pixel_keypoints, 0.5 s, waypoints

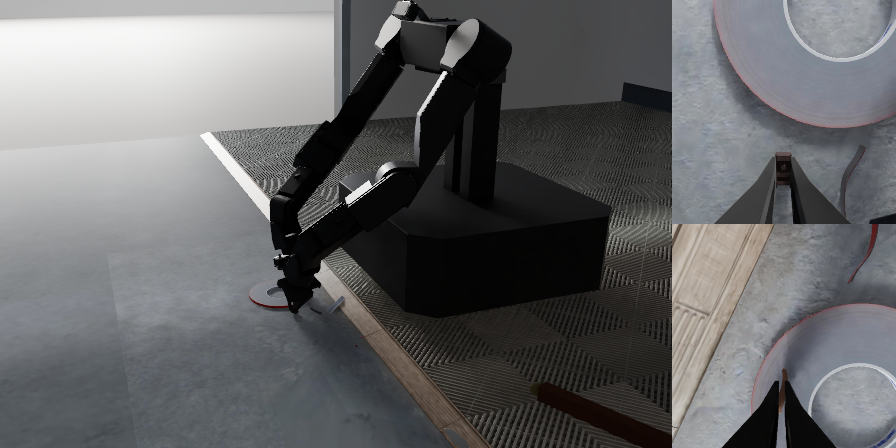R -102 167 2047, 27 96 8, -69 25 -68, 4. L -114 224 1908, -20 80 57, 77 -23 60, 11. Camera 883, 0 -94 -34

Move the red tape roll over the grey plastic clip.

R449520492466574503455583490 L466554488467601493450611484
